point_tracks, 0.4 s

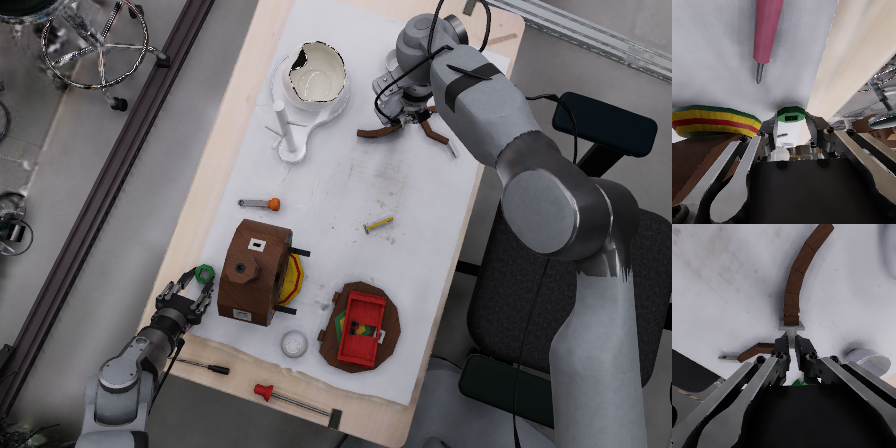R 152 -226 1051, 6 10 99, -52 -85 12, 12. L -272 104 1013, 24 -57 79, -94 -34 4, 37. Camera 1037, 1 -13 -99
0: (412.9, 97.8, 0.932)
1: (411.4, 124.1, 1.049)
2: (403.4, 111.8, 1.053)
10: (174.4, 316.4, 0.919)
11: (190.7, 269.8, 1.015)
12: (216.6, 279.4, 1.012)

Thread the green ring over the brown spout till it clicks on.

0: (414.4, 93.8, 0.913)
1: (410.7, 118.3, 1.031)
2: (405.5, 110.5, 1.033)
10: (168.9, 318.4, 0.894)
11: (194.5, 273.4, 0.989)
12: (203.8, 276.9, 0.988)
